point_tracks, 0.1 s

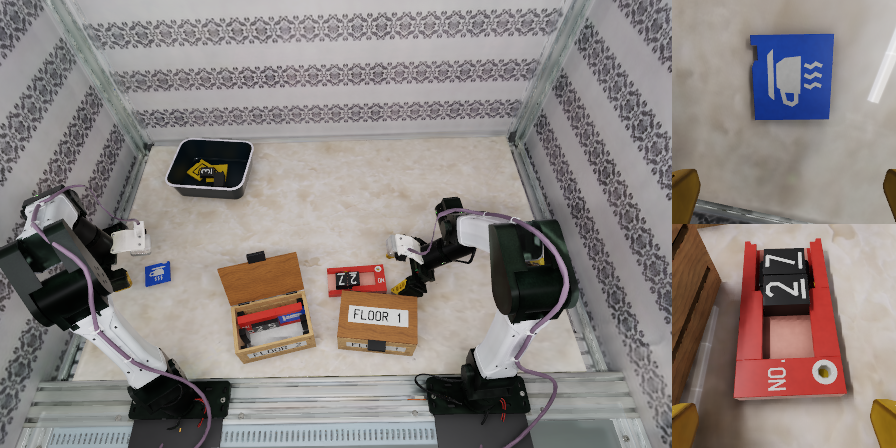R 135 113 942, -74 41 53, -5 -82 57, 82. L -489 95 945, 19 50 84, 26 80 -54, 90. Camera 893, -3 -56 -83
0: (438.7, 253.1, 0.879)
1: (396.7, 292.5, 0.913)
2: (390.8, 253.5, 0.971)
10: (91.3, 240.7, 0.843)
11: (126.8, 285.4, 0.915)
12: (127.6, 245.3, 0.974)

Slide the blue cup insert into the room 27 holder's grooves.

0: (438.7, 253.1, 0.879)
1: (396.7, 292.4, 0.913)
2: (390.8, 253.5, 0.971)
10: (96.4, 241.4, 0.851)
11: (133.0, 285.3, 0.922)
12: (133.2, 245.6, 0.981)
